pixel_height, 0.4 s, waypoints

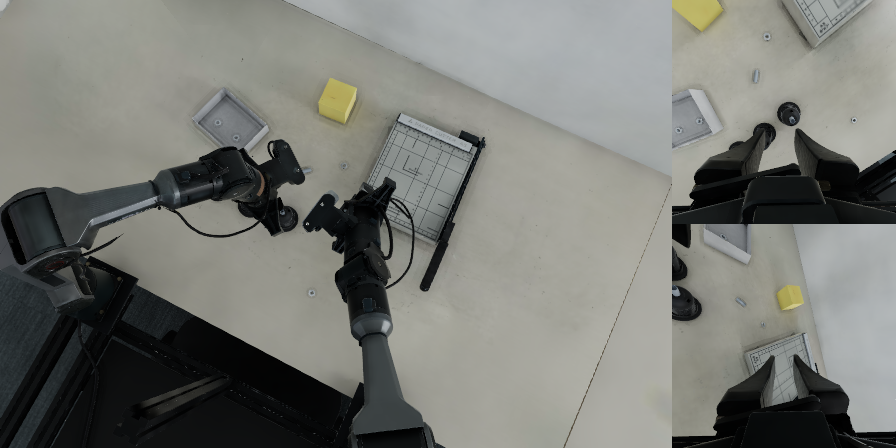R 47 937 236, 5 69 72, 54 -63 56, 21. L -123 984 241, 15 99 7, 42 0 -91, 36. Camera 1101, 0 98 19, 100 0 0

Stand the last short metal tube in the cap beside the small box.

R353165122463474471501 L218161153506468489501
